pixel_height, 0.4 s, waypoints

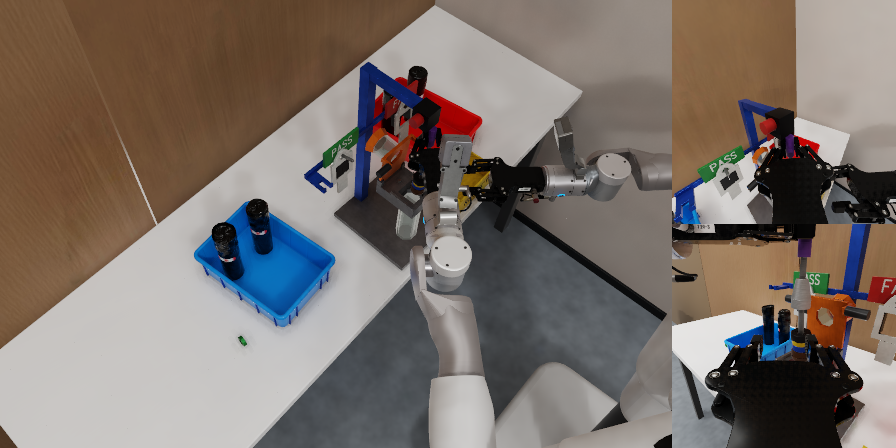R 246 946 713, -100 0 -1, -1 -1 100, 43. L 167 842 734, -1 0 100, 100 0 1, 15. Camera 1183, 0 84 55, 100 0 0

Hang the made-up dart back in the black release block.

R451180237500500500501 L444142343500500499485
